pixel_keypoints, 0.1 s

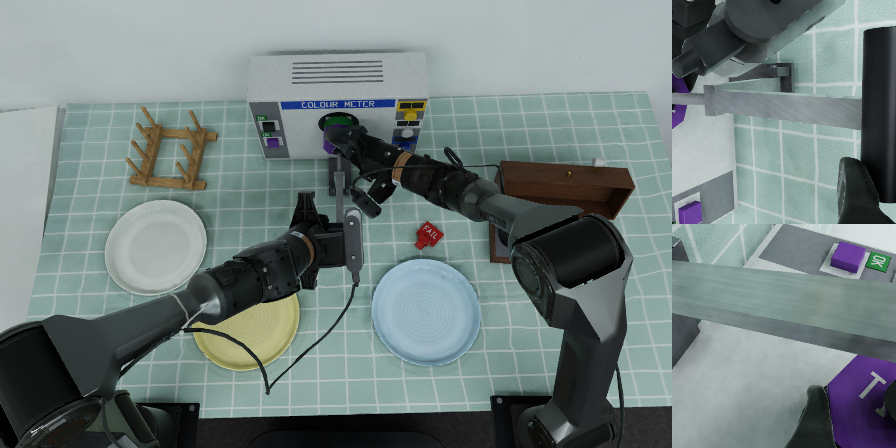R 5 -139 854, -75 -38 53, -43 -33 -84, 50. L -23 10 792, 24 -21 95, 1 98 21, 23. Camera 858, -2 -38 -92

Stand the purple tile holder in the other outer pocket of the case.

R559414498506388478499375518 L463537500488518496487500503
